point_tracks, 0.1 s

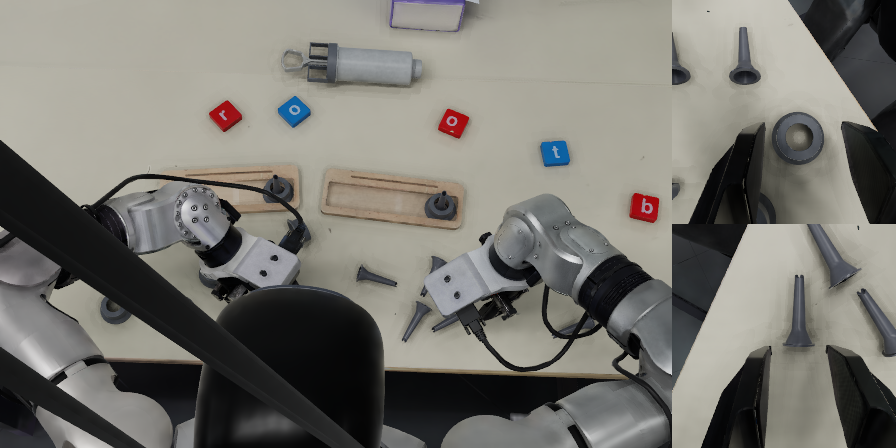R 156 90 957, -23 51 83, -47 -80 36, 32. L -62 95 956, 54 65 54, -55 75 -35, 44. Camera 955, 0 -40 -91
0: (515.3, 251.9, 0.857)
1: (484.6, 321.8, 0.947)
2: (460.4, 283.4, 0.966)
10: (217.6, 240.3, 0.891)
11: (265.7, 329.4, 0.945)
12: (297.9, 285.3, 0.968)

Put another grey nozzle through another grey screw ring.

0: (514.8, 253.5, 0.861)
1: (484.3, 323.1, 0.951)
2: (459.9, 284.3, 0.970)
10: (218.0, 242.0, 0.896)
11: (266.1, 330.3, 0.950)
12: (297.6, 287.2, 0.972)
